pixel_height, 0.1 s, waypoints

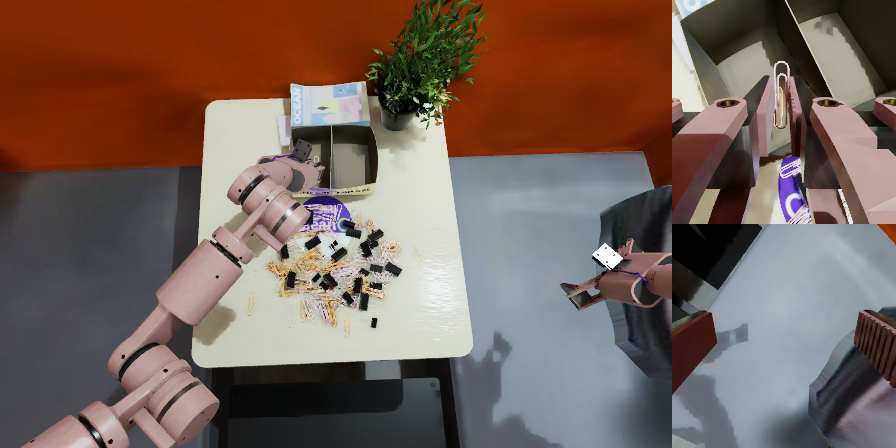R 455 815 203, -3 95 30, 76 -17 63, 81. L -32 852 426, 24 83 51, 91 -1 -41, 9. Camera 943, 2 94 34, 100 -2 0

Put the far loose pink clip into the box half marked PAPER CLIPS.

R582272127 L312169076500500501499
